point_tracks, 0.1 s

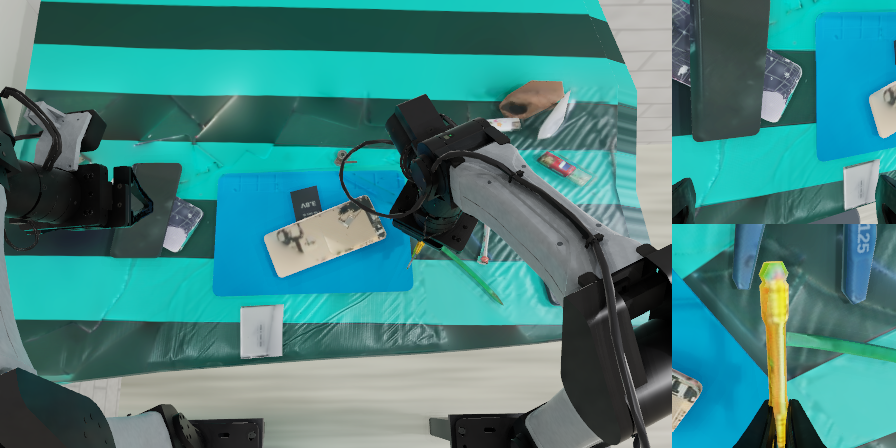R 126 15 789, 1 34 94, 87 46 -17, 8. L -272 -20 684, 26 10 96, 96 -7 -26, 88. Camera 814, 0 -31 -95
0: (440.1, 202.5, 0.676)
1: (416.9, 229.9, 0.791)
2: (435.0, 239.3, 0.786)
10: (35.0, 192.7, 0.569)
11: (150.9, 204.4, 0.670)
12: (74.2, 211.2, 0.698)

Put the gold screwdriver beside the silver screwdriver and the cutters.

0: (477.7, 207.7, 0.670)
1: (450.9, 234.6, 0.785)
2: (464.7, 239.6, 0.783)
10: (35.0, 192.6, 0.569)
11: (150.9, 204.4, 0.670)
12: (74.3, 211.2, 0.698)
